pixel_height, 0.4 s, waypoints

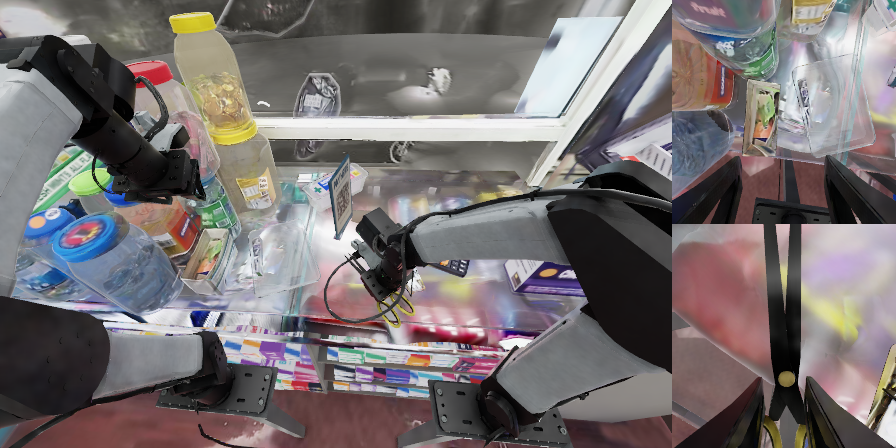R 80 545 299, -13 97 19, 83 0 56, 31. L -292 284 351, -3 92 39, 100 0 9, 59. Camera 559, -3 72 69, 100 4 0

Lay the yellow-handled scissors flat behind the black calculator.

R378289014501500500475 L184196275500500501501
